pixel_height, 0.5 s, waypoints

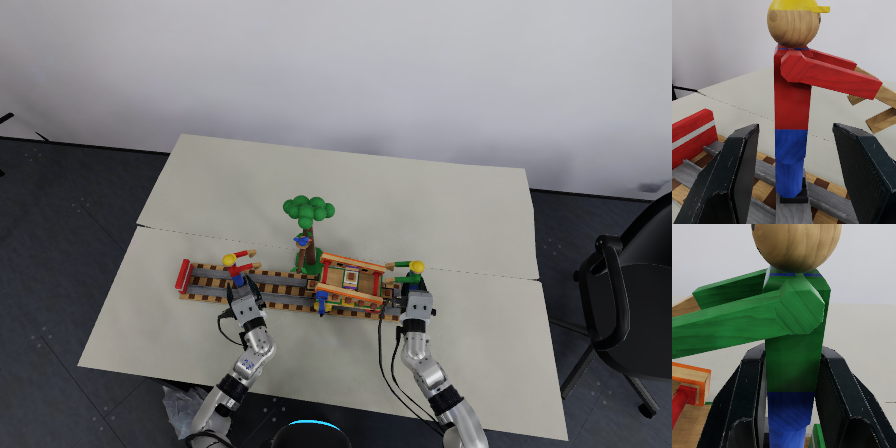R 191 895 363, 10 4 99, 99 -3 -10, 22. L -220 954 373, -42 -1 91, 91 -2 42, 42. Camera 1073, 1 87 49, 100 -1 0

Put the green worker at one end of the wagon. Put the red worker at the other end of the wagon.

R412273205506500502494 L234273119500494502499
